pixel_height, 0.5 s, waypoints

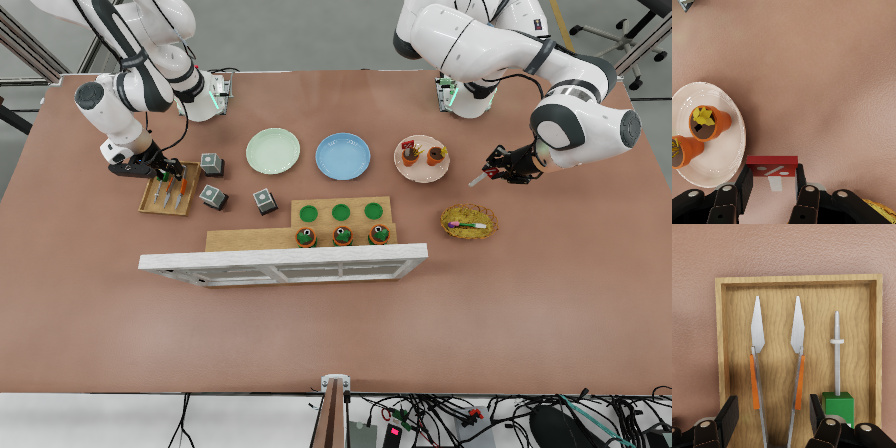R -588 870 483, -1 100 -8, -100 0 9, 62. L 460 783 444, -23 93 28, 74 35 -57, 39. Camera 935, -2 94 33, 100 2 0

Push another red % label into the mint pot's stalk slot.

R171177066 L451152161544459454490
